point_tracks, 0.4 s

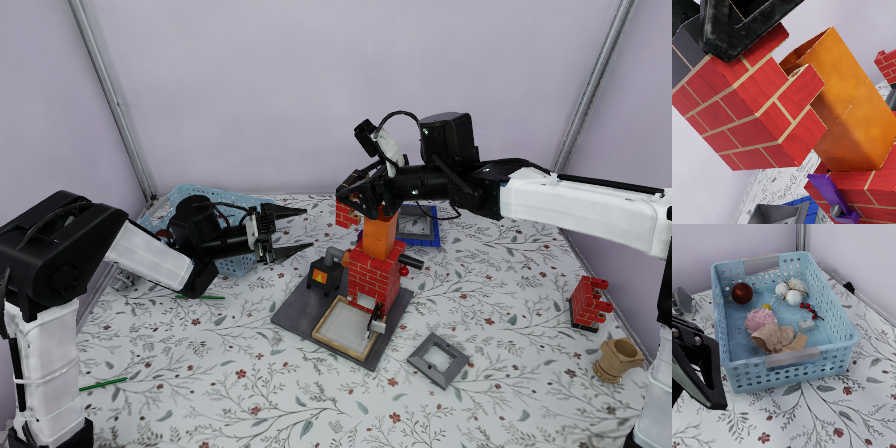R 32 -66 696, -81 -1 58, 49 -56 67, 74. L -61 9 724, 98 -18 9, 19 96 -19, 61. Camera 678, -1 -77 -64
0: (417.6, 183.5, 0.626)
1: (341.5, 200.3, 0.664)
2: (365.8, 174.1, 0.727)
10: (237.6, 240.6, 0.714)
11: (306.8, 250.3, 0.717)
12: (299.1, 207.6, 0.732)

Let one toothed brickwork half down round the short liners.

0: (423.1, 189.2, 0.629)
1: (349.1, 204.8, 0.672)
2: (369.4, 181.7, 0.727)
10: (237.6, 240.5, 0.714)
11: (306.9, 250.5, 0.716)
12: (299.0, 207.4, 0.732)
